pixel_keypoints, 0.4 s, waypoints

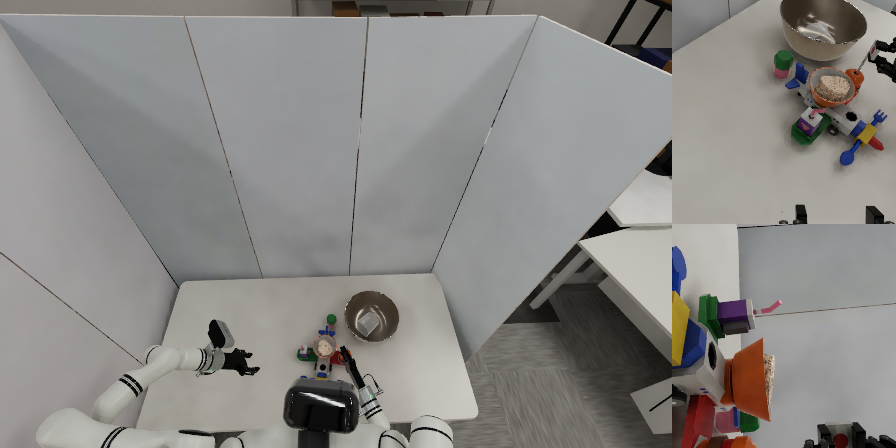R 27 450 1139, -44 -69 57, 6 -66 -75, 21. L -279 455 1063, 51 37 78, 57 53 -63, 53. Camera 1295, 1 -66 -75

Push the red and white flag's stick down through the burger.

R523741510507693503507690515 L387703500421721497410691503
